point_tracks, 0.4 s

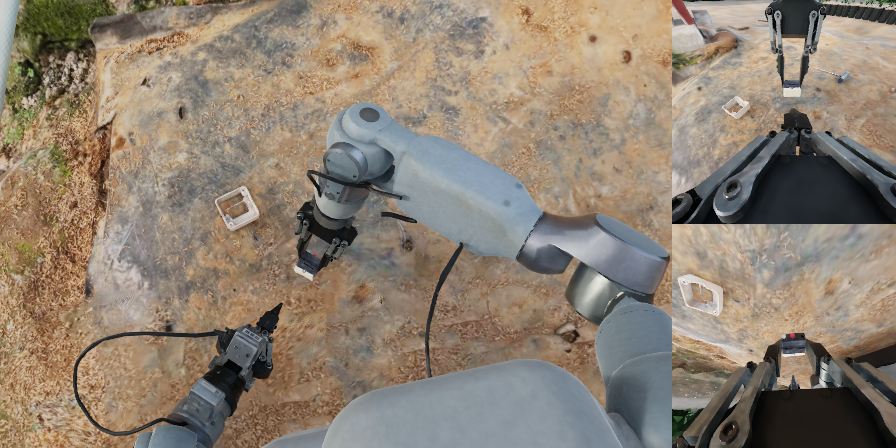R -40 59 1335, -26 57 78, 84 53 -11, 33. L -88 129 1300, 45 -63 63, 86 51 -11, 0. Camera 1447, 0 -21 -98
0: (329.9, 217.1, 1.242)
1: (297.0, 252.3, 1.338)
2: (325.0, 270.1, 1.332)
10: (238.2, 365.1, 1.225)
11: (284.7, 311.0, 1.299)
12: (273.7, 304.3, 1.301)

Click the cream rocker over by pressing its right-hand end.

0: (330.2, 217.3, 1.241)
1: (300.8, 254.6, 1.337)
2: (322.0, 268.0, 1.333)
10: (255.8, 349.0, 1.249)
11: (301.7, 297.5, 1.322)
12: (291.0, 290.7, 1.325)
